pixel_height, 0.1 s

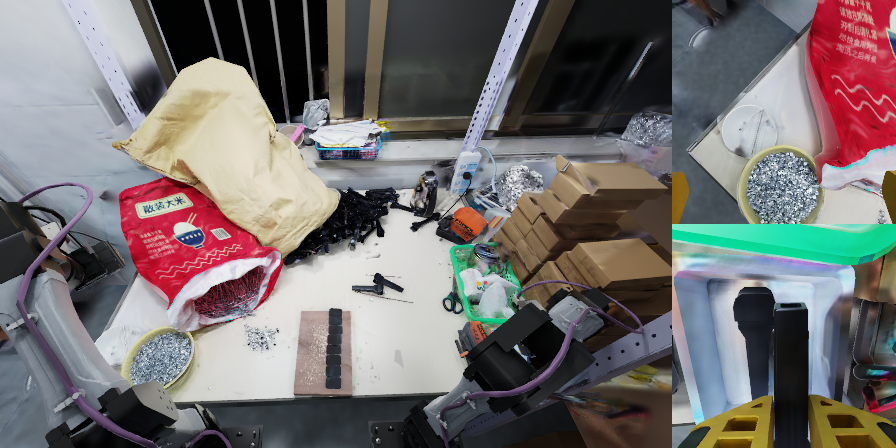R 485 742 277, 12 99 12, 99 -13 6, 13. L -502 472 312, -42 79 45, 72 0 69, 93. Camera 827, -1 72 69, 100 1 0

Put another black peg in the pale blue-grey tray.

R531345085504498499487 L082277354500500500500
